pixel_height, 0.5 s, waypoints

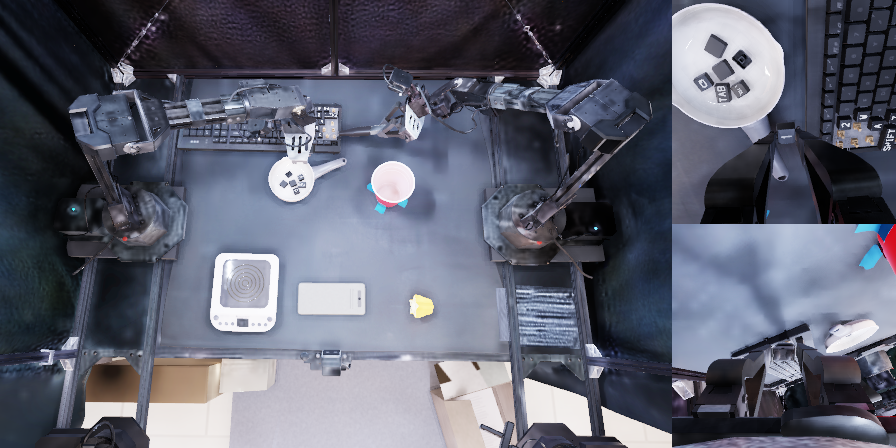R 108 931 486, -73 69 -4, -25 -32 -91, 23. L -81 917 425, 0 100 1, 3 -1 100, 14. Camera 1004, -1 97 25, 100 1 0

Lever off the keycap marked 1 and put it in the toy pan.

R382129074500500500477 L297169035500501501486
